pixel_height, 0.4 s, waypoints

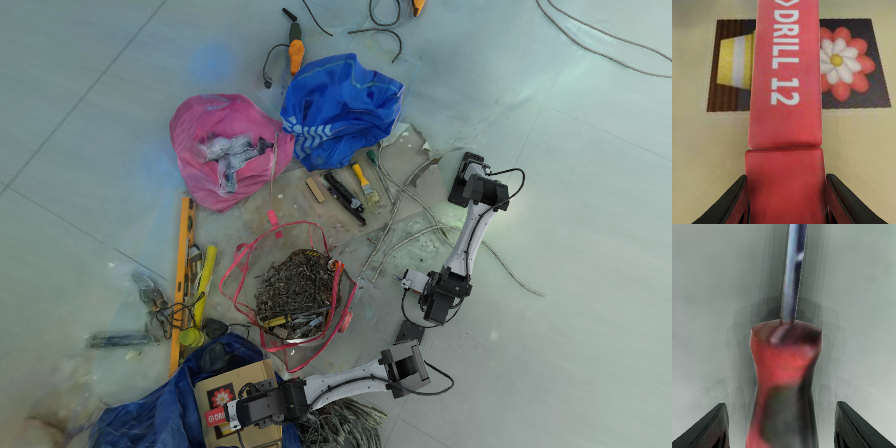R 286 1256 162, -3 100 4, 38 -3 93, 54. L -213 1138 -142, -53 83 -18, -31 0 95, 39. Camera 1281, 0 96 29, 100 0 0

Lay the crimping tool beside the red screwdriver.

R431292049495500503501 L259403116503500493523
